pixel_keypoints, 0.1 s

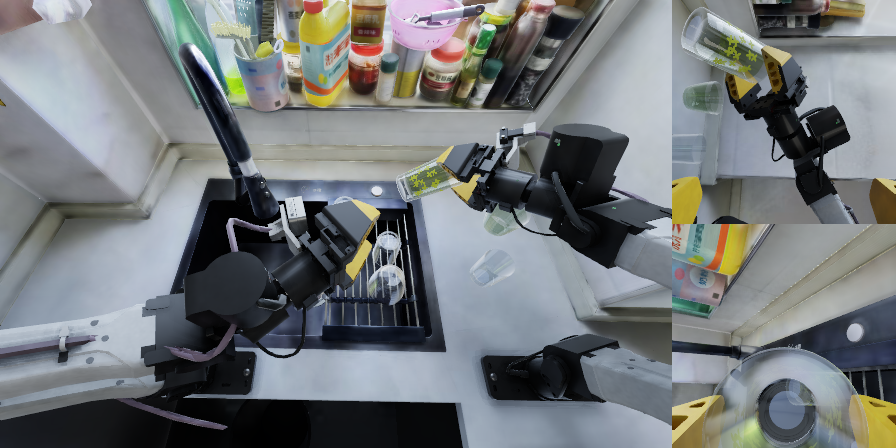R 209 -97 505, -63 -37 68, 55 41 73, 62. L 40 12 374, 78 -53 33, 1 -52 -85, 85. Camera 584, 0 -51 -86

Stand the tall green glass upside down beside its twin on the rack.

R684476447606419430608454426 L457592500534482505526537495
